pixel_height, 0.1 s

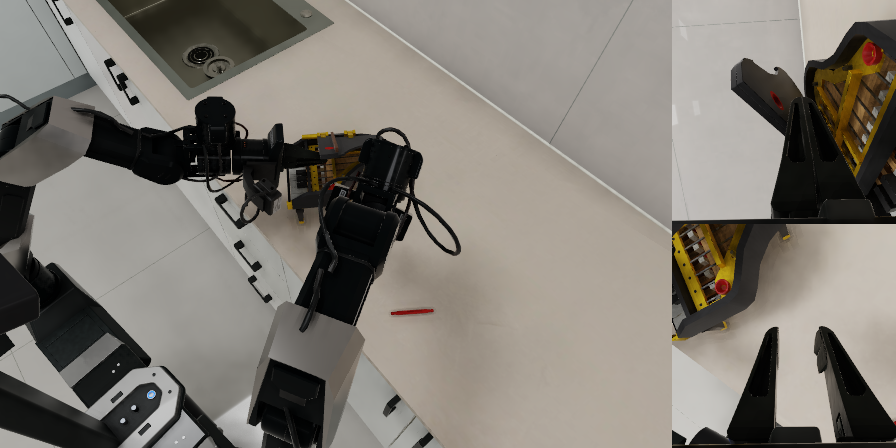R 44 607 404, 3 75 66, 93 23 -30, 22. L -32 608 501, 97 19 12, -19 98 -3, 0. Camera 750, -1 85 52, 100 1 0

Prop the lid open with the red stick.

R374218127492516507501 L319149147501500496500
